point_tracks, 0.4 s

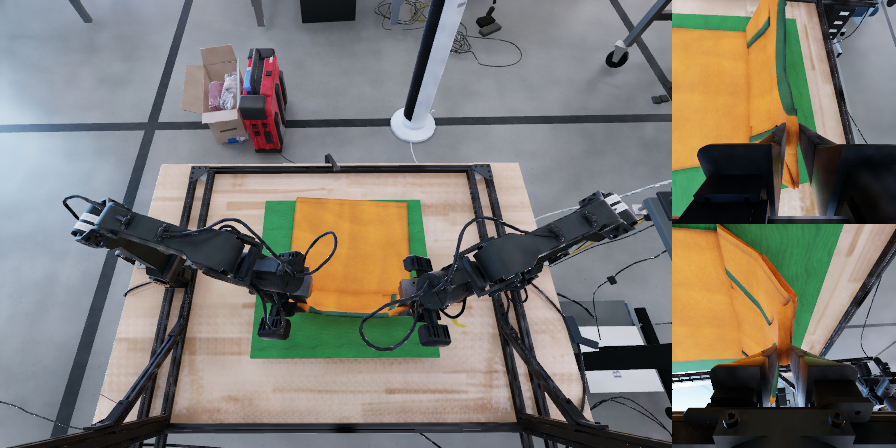R 143 184 701, -50 50 71, 8 84 -53, 12. L -75 177 707, 46 54 70, -14 83 -55, 12. Camera 931, -1 -42 -91
0: (444.6, 290.3, 0.616)
1: (401.8, 303.0, 0.709)
2: (404.6, 317.6, 0.692)
10: (267.4, 283.1, 0.623)
11: (299.6, 313.6, 0.699)
12: (302.6, 299.3, 0.716)

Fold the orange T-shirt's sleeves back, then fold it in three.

0: (444.9, 276.3, 0.620)
1: (403.0, 295.5, 0.708)
2: (404.6, 304.4, 0.696)
10: (268.0, 268.5, 0.627)
11: (300.5, 300.3, 0.701)
12: (302.3, 291.7, 0.713)
